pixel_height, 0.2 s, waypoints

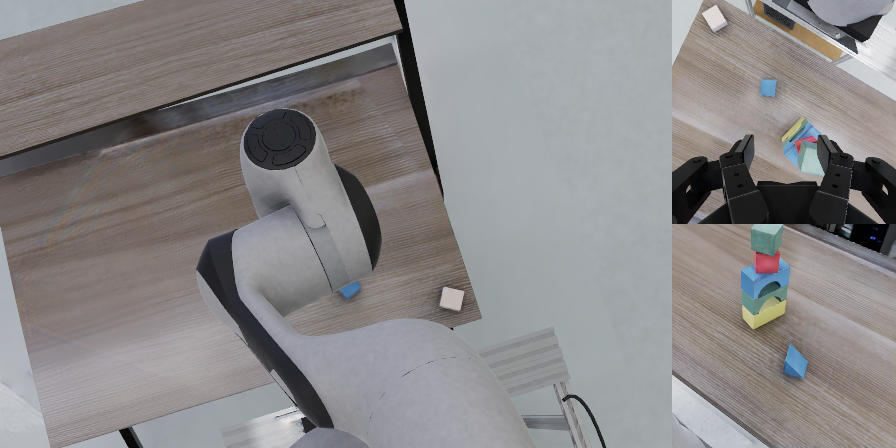R -38 1176 213, 4 99 -13, -70 -6 -71, 57. Camera 1364, 0 98 20, 100 0 0

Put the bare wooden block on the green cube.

R349252181492452510499
